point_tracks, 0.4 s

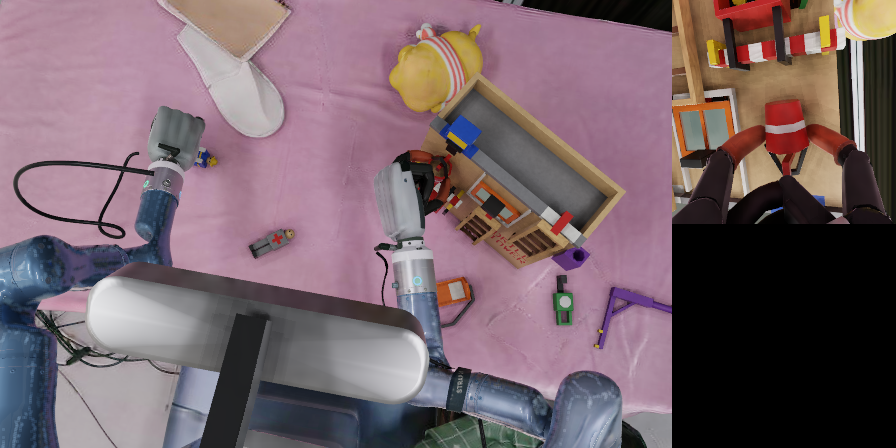R 154 -80 933, 78 -50 37, -56 -83 5, 33, tips 28 103 116, 23 131 140, 4 69 73, -14 77 67, -32 79 67. L -273 -132 1112, -24 11 96, 27 -95 18, 43, tips -17 90 123, -3 127 150, 7 71 81, 25 77 72, 45 80 77. Camera 1111, 0 -18 -98
0: (378.0, 210.2, 0.889)
1: (448.1, 185.6, 0.932)
2: (428.2, 156.6, 0.935)
3: (0.028, 0.103, 0.116)
4: (0.023, 0.131, 0.140)
5: (0.004, 0.069, 0.073)
6: (-0.014, 0.077, 0.067)
7: (-0.032, 0.079, 0.067)
10: (184.5, 133.7, 0.996)
11: (189.9, 134.8, 1.117)
12: (179.1, 167.0, 1.106)
13: (-0.017, 0.090, 0.123)
14: (-0.003, 0.127, 0.150)
15: (0.007, 0.071, 0.081)
16: (0.025, 0.077, 0.072)
17: (0.045, 0.080, 0.077)

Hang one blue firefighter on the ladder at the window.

0: (377.4, 211.1, 0.895)
1: (440.9, 177.7, 0.939)
2: (433.5, 166.9, 0.940)
3: (0.028, 0.102, 0.117)
4: (0.023, 0.130, 0.140)
10: (184.4, 133.7, 0.996)
11: (189.8, 134.8, 1.117)
12: (179.1, 166.8, 1.106)
